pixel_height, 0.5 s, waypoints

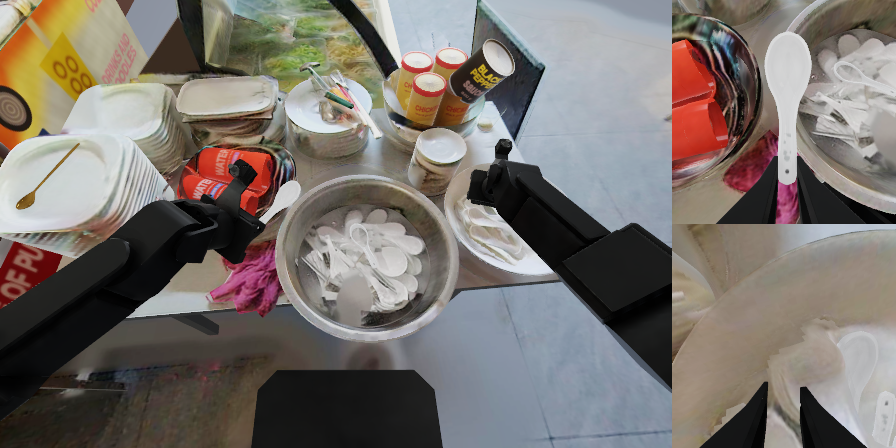R 341 586 413, 11 91 40, 97 0 -25, 23. L -141 449 257, 35 79 50, 82 0 -58, 14. Base. Camera 638, 0 87 50, 100 1 0

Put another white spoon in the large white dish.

R483190080501499501501 L257226187500500500486 B500500500
